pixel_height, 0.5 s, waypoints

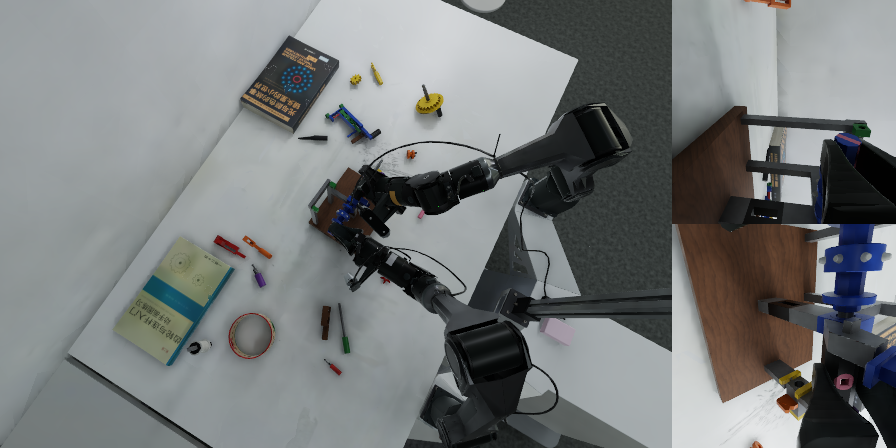R 65 752 283, -48 80 36, -65 -60 46, 26. L -2 760 186, -82 13 56, -11 -99 7, 16. Camera 876, 0 97 26, 100 0 0

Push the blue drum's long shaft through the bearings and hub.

R364190125500500500488 L340227116500503500484
